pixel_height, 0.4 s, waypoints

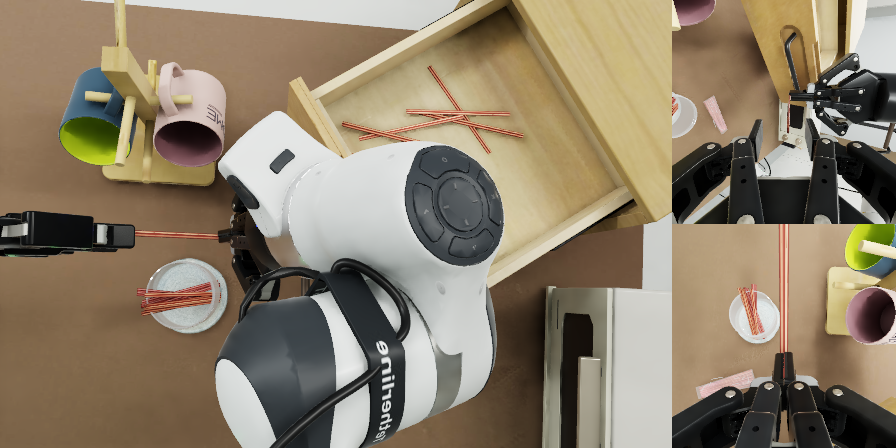R -44 683 53, -44 90 0, 0 0 100, 3. L -150 643 47, 86 51 1, 51 -86 1, 44. Camera 1010, 9 99 10, 100 -9 0

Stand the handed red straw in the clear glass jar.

R232237327500500500497 L114234370500500498501
